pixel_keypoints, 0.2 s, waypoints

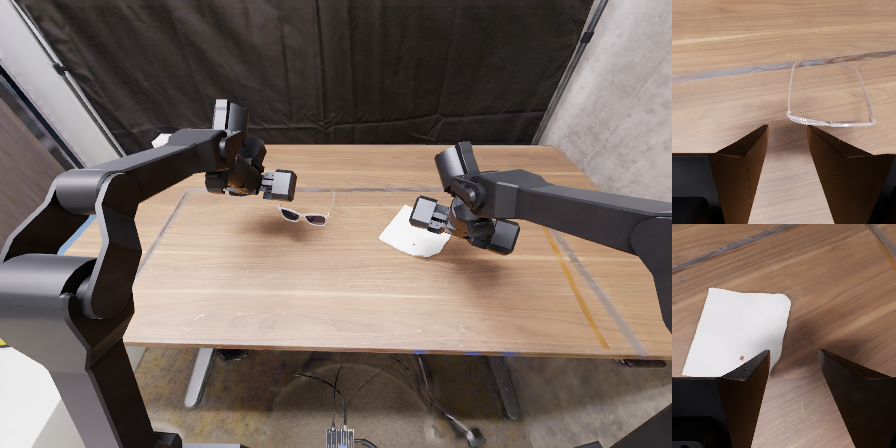R 260 17 590, 28 22 93, 88 32 -34, 45. L -169 -77 641, 12 14 98, 98 12 -14, 34. Camera 540, -1 -69 -73

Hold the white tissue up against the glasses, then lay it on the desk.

R617494560598508547627524543 L415425570448453555425449558
